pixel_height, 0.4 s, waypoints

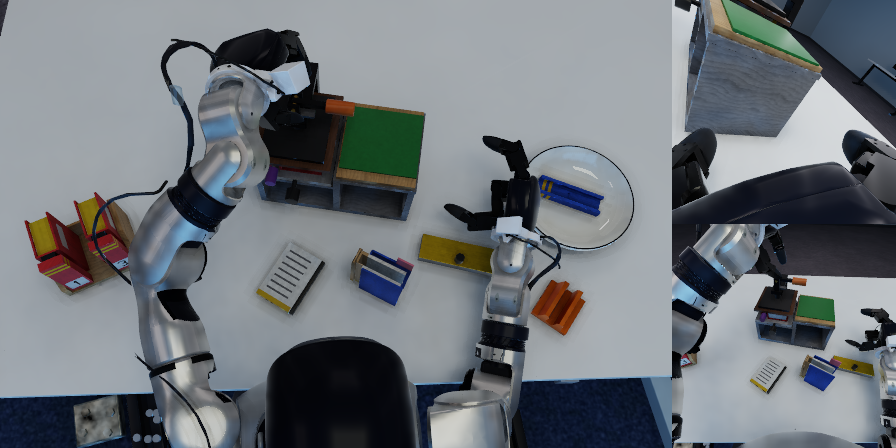R 200 757 372, -78 19 60, 46 -48 75, 97, tips -19 25 128, -22 137 126, -49 43 59. L -46 601 404, 49 87 7, 14 -16 98, 49, tips 10 53 128, 12 112 136, 46 40 57. Camera 849, 0 93 36, 100 0 0

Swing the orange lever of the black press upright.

L327092240485498523496
